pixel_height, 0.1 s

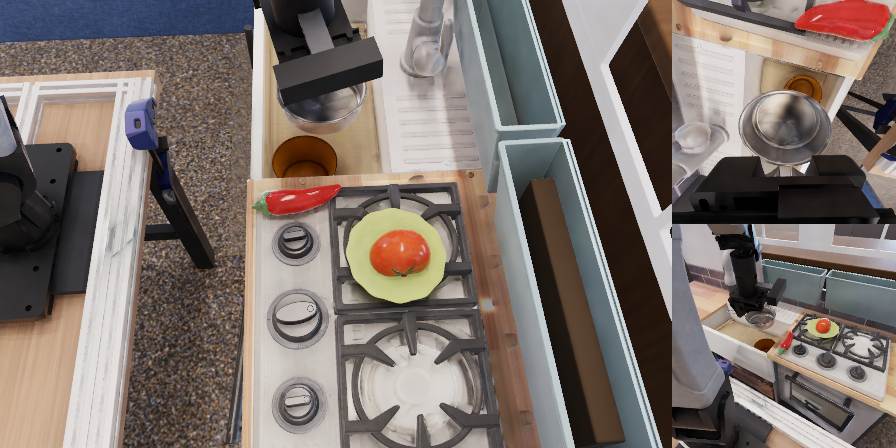R -37 455 464, 6 99 11, -95 9 -28, 16. Camera 506, 0 89 45, 100 0 0

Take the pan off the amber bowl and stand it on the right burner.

R296032066499500501484
